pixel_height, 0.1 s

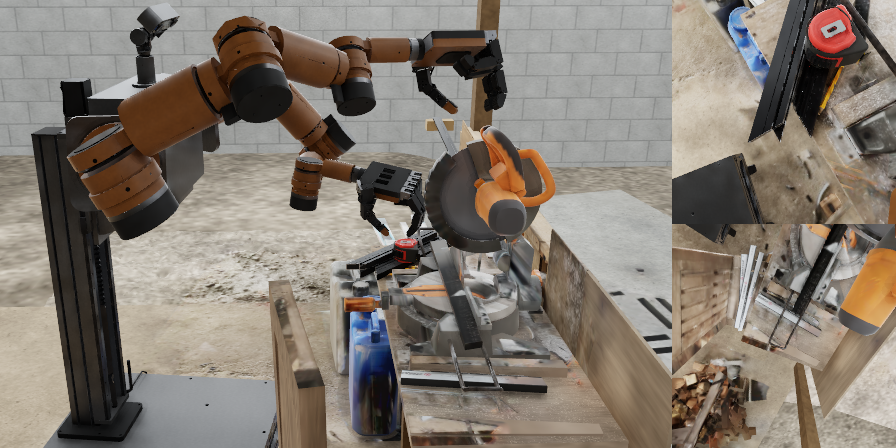R 287 327 1630, 17 97 -17, -94 21 27, 65, tips -94 -72 151, -113 -137 155, -90 -157 152, -37 -90 43, -19 -109 35. L 167 729 1945, 0 100 0, 97 0 25, 57, tips -95 73 150, -107 129 151, -83 148 149, -37 90 43, -19 109 34. Camera 902, 0 34 94, 100 0 0

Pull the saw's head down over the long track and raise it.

R469106576500500500499i500500500m500500500r500500500l500500500 L397230173500500500499t500499500i500500499m500499500r500500500l500500500
